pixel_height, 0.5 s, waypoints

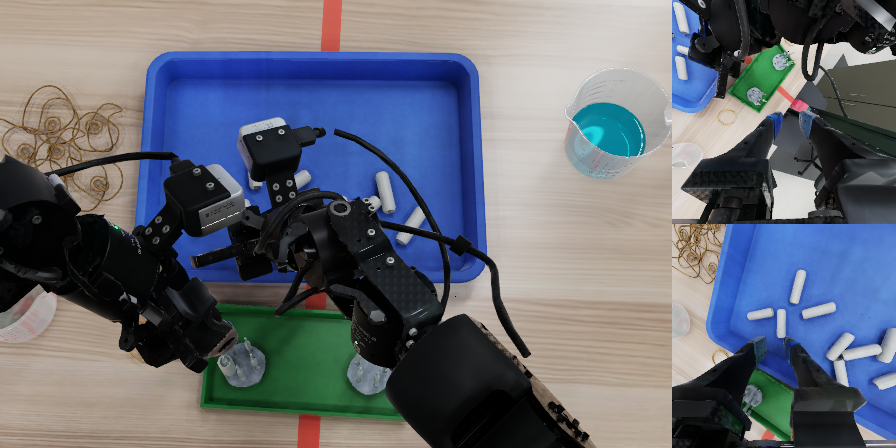R -75 858 286, -38 86 35, 89 25 37, 20. L -88 706 154, 52 84 -16, 53 -47 -70, 21. Camera 900, 0 95 32, 100 0 0

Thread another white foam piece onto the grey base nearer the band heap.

R258229042500501499499 L246330200491493494499
